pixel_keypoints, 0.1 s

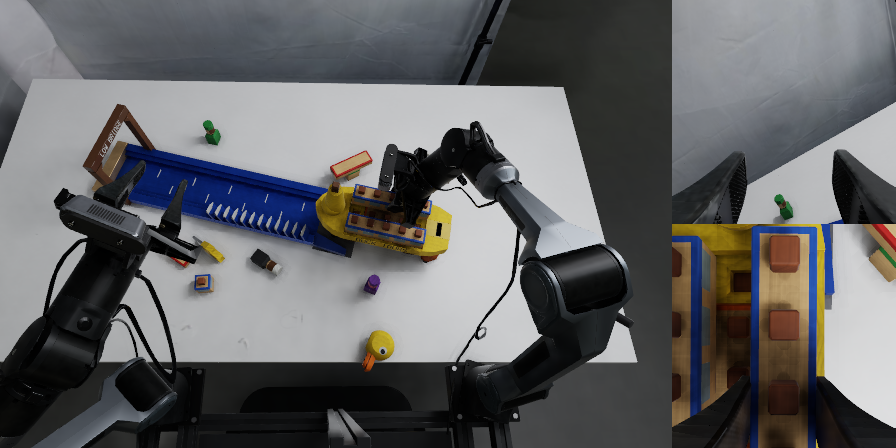R 120 -49 821, -37 30 88, 23 -89 40, 31. L -223 -53 514, 24 -83 51, 87 42 27, 47. Camera 851, 2 -38 -92

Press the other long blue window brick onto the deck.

R590440533561485536562473521 L276561500352456501297418499
